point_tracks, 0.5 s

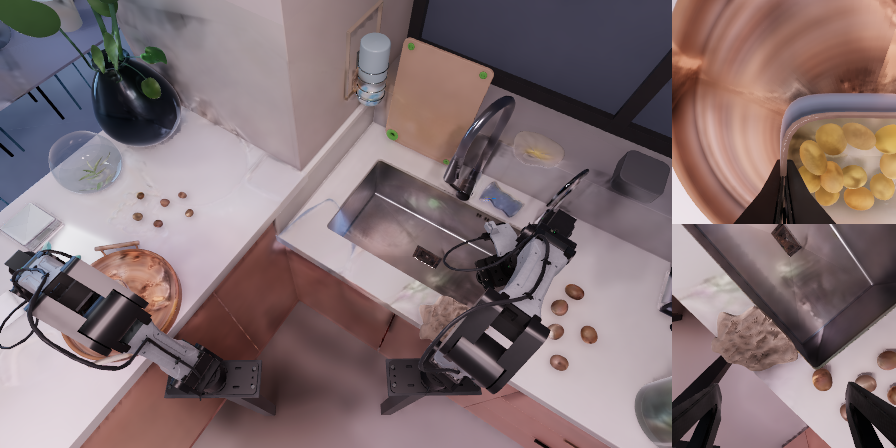R 373 114 910, -2 28 96, 96 -26 10, 82. L -573 210 928, -13 50 85, 74 -52 42, 2. Camera 968, 1 -49 -87
0: (520.7, 263.3, 0.795)
1: (476.0, 278.8, 0.905)
2: (516.3, 267.0, 0.915)
10: (71.8, 294.8, 0.825)
11: (99.2, 309.6, 0.933)
12: (89.7, 315.4, 0.923)

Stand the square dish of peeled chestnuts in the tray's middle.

0: (523.6, 272.8, 0.822)
1: (481.6, 291.0, 0.928)
2: (517.1, 277.7, 0.941)
10: (75.1, 295.9, 0.833)
11: (101.9, 309.1, 0.942)
12: (93.6, 314.2, 0.934)
